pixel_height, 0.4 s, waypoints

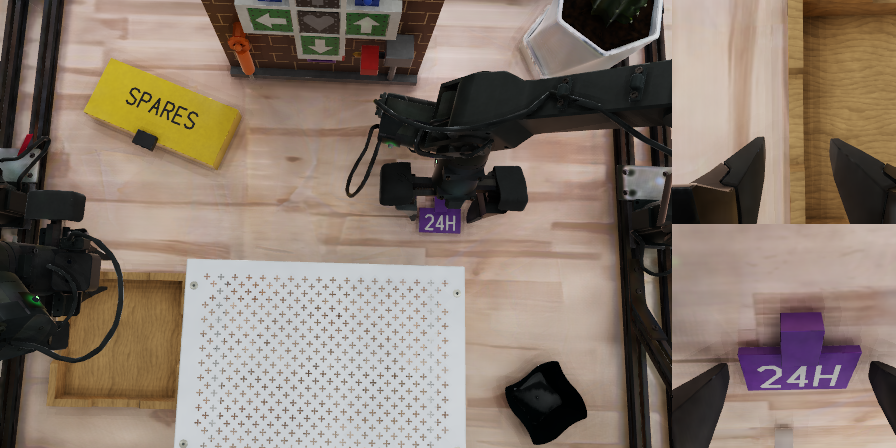R 151 726 115, -1 92 -39, 100 0 -3, 74. L -309 675 30, 33 95 0, -3 1 -100, 32. Camera 742, 0 99 14, 100 0 0

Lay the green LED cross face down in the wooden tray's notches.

R443212028500500500501 L099274067500500500501
